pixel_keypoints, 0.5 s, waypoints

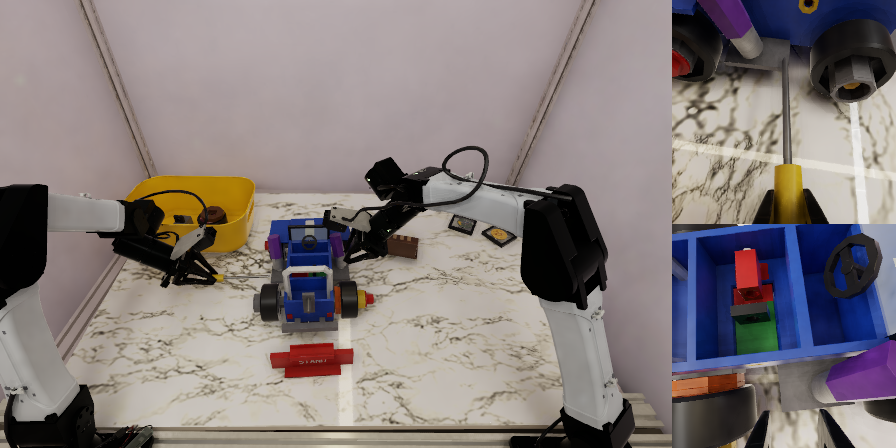R 30 68 751, -62 60 51, 4 -62 78, 26. L -284 119 752, 77 46 45, 14 57 -81, 17. Camera 647, 1 -76 -65

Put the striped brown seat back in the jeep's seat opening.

R589479500546531506545513498 L330538499382577492385568475
